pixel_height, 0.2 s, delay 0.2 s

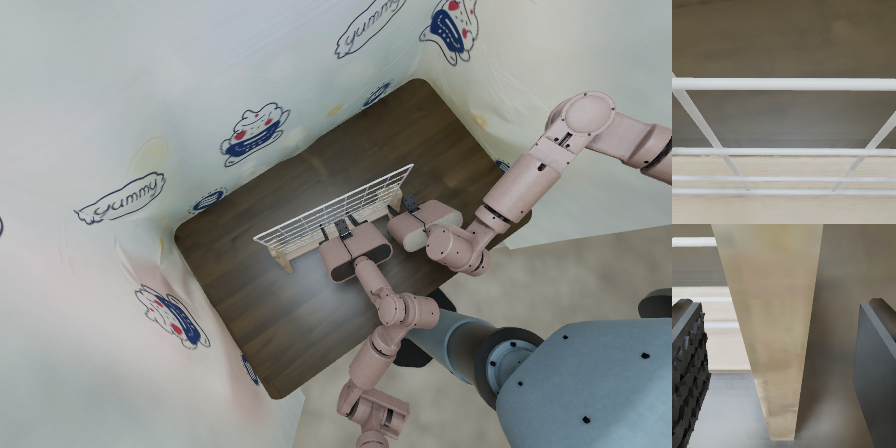R 172 834 201, -25 82 52, 90 1 43, 39. L -4 803 151, -32 71 63, 90 1 44, 71. Camera 961, 0 98 18, 100 0 0

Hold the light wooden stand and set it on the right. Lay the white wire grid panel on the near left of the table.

R398206123500500500499 L335221155500500500499
